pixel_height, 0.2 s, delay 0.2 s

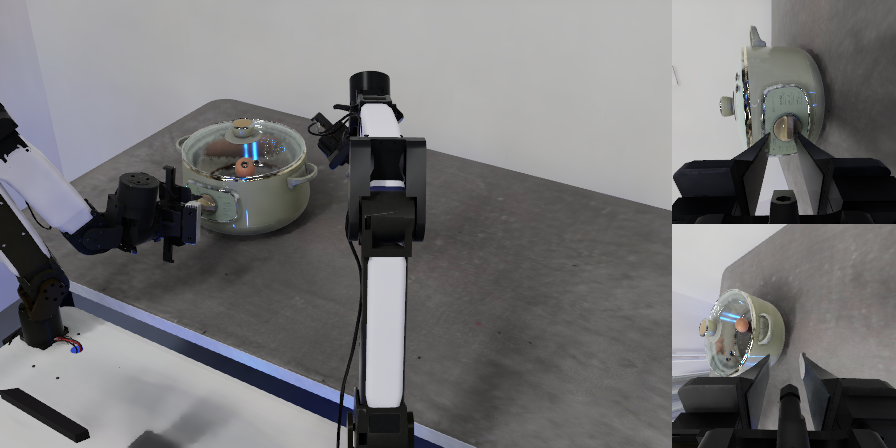R 9 650 1171, -25 71 66, 72 59 -37, 32. L -249 741 1188, 45 28 85, -9 96 -27, 29. Camera 842, 0 55 84, 100 0 0

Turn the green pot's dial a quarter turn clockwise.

R341166191500500500501 L187204115499499502501
